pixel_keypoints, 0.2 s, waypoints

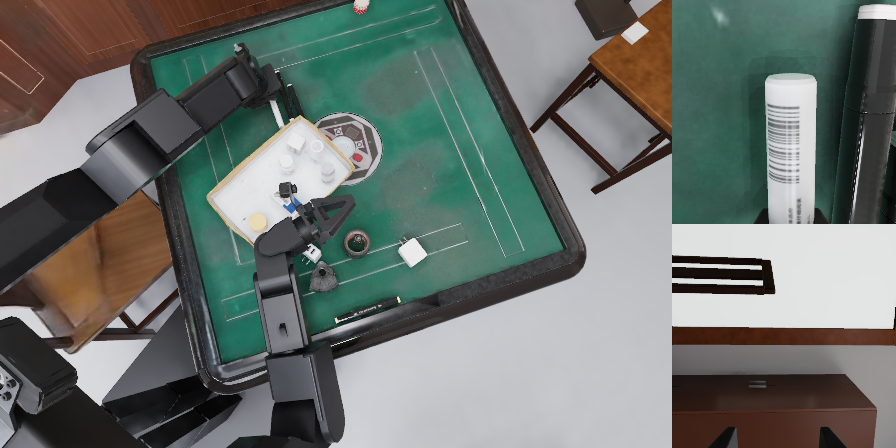R 24 -40 784, 85 -52 4, -11 -25 -96, 29. L -162 -315 1018, 22 2 97, 89 -40 -20, 14. Camera 926, -1 -26 -97

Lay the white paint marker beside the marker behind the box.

R459518500513475504511462497 L416287501440309502432316500
